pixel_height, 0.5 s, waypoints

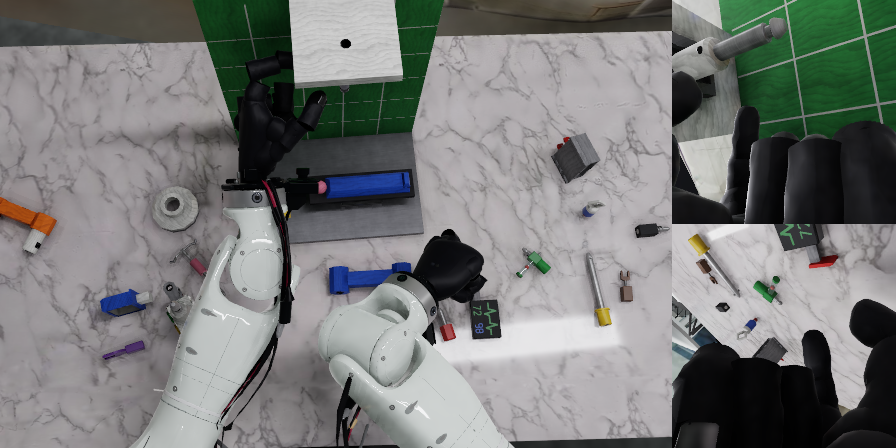R 165 1026 237, 8 99 13, -81 14 -57, 25, tips -15 -139 197, -4 -166 189, -30 -137 94, -13 -136 82, 2 -128 80. L -29 767 413, 81 -49 32, -36 1 93, 34, tips -36 145 187, -25 178 183, -29 139 85, -18 136 76, 1 130 70. Camera 1124, 0 96 29, 100 0 0

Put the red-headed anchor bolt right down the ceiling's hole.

R446299066490523508499 L312082357500500500504t501500500i501499500
